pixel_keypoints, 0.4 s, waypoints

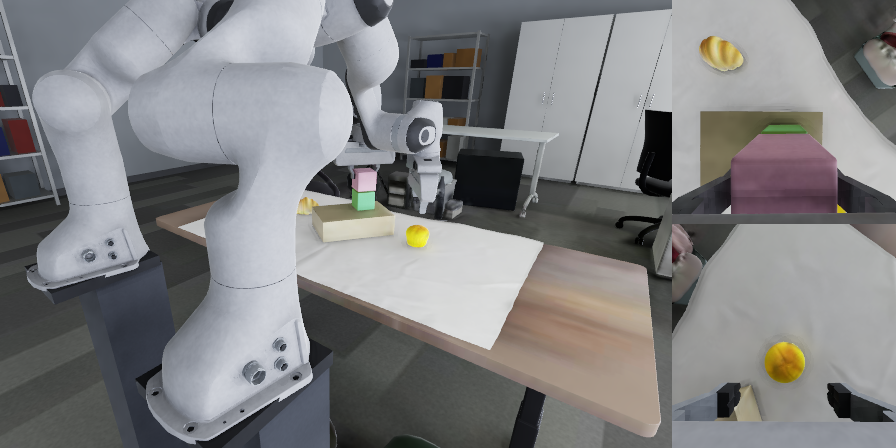R 242 -58 1052, 0 93 36, -1 36 -93, 77. L 90 -161 1175, -2 93 36, 96 -9 27, 53. Camera 455, 0 -93 -36

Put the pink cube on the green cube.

R586410500579462504586480496 L529375503542429506514432501
